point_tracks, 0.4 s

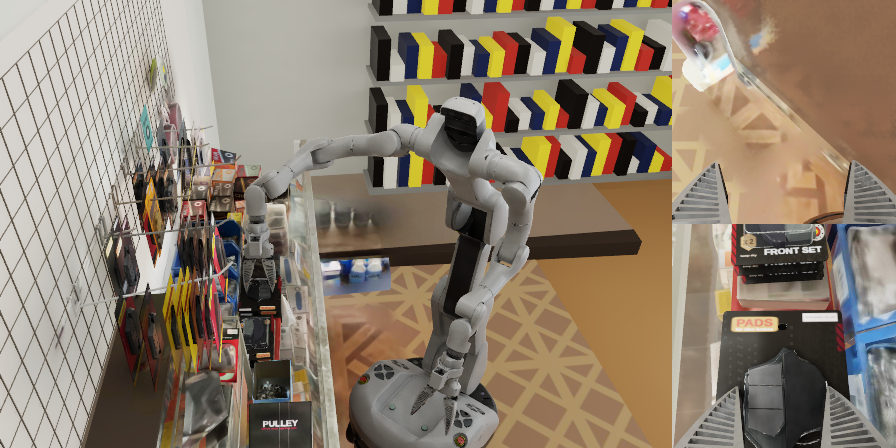R -266 224 2064, 1 97 25, -100 1 -2, 78. L 308 648 1934, -29 94 17, -78 -33 52, 119. Base. Camera 1446, 0 -83 -56
0: (258.3, 255.2, 2.034)
1: (273.8, 287.8, 2.065)
2: (245.7, 288.2, 2.064)
10: (441.8, 389.2, 1.914)
11: (412.0, 411.5, 1.970)
12: (448.9, 433.1, 1.898)
base: (0.000, 0.000, 0.000)

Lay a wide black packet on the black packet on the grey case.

0: (258.2, 256.0, 2.037)
1: (272.7, 288.5, 2.068)
2: (246.6, 288.9, 2.067)
